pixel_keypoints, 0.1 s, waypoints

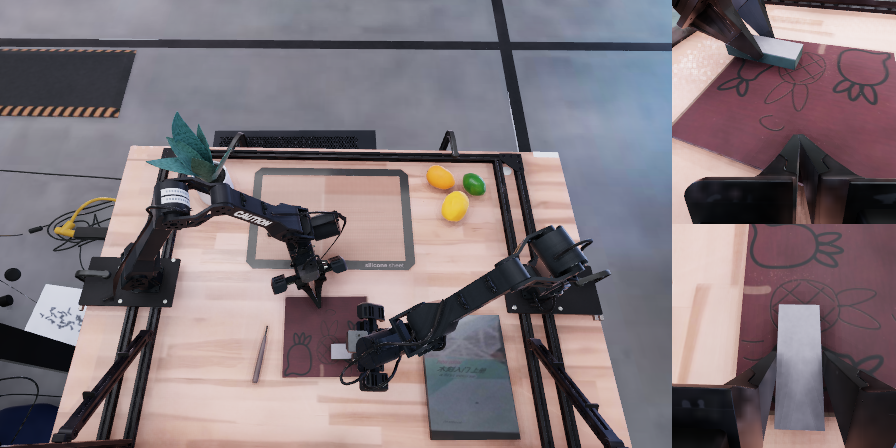R 39 284 943, -55 36 75, -1 -90 43, 33. L -43 188 1001, 29 94 16, -94 31 -12, 0. Camera 1001, 1 -43 -90

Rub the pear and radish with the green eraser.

R546678500511696507511683492 L466548505477620506485616506
